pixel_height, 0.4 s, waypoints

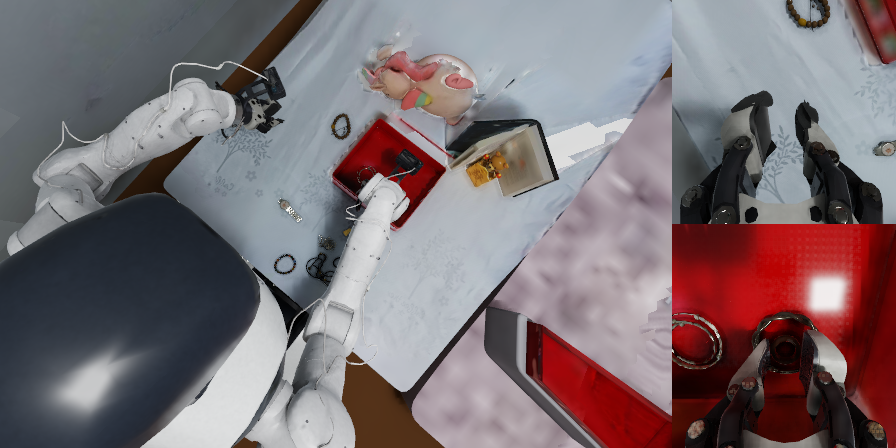R 160 1078 229, 22 94 26, 77 0 -64, 27. L -160 950 409, 56 79 26, 42 0 -91, 19. Camera 1102, 0 99 13, 100 0 0

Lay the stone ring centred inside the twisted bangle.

R391193021500500500515 L277117152500500500501
